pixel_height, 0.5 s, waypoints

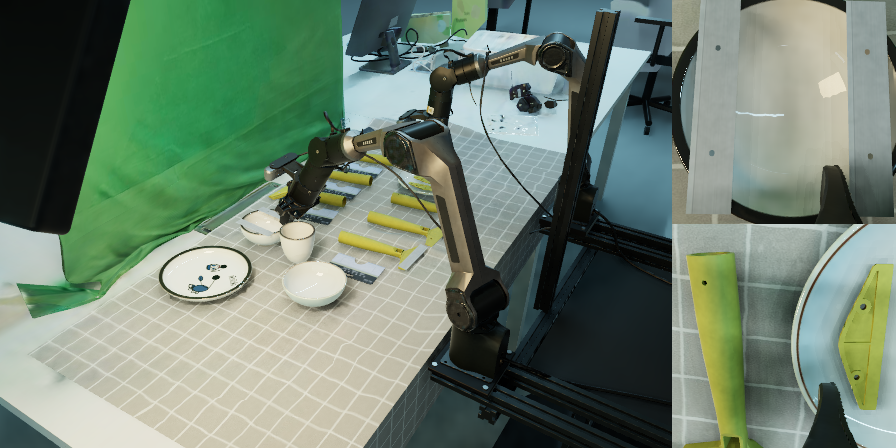R 238 660 1401, -8 100 -5, 44 8 89, 44. L -103 684 1170, -39 87 31, 61 -1 79, 35. Camera 746, 0 52 86, 100 0 0

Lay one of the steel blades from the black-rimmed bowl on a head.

R430163085500500500499 L290216064500500500474
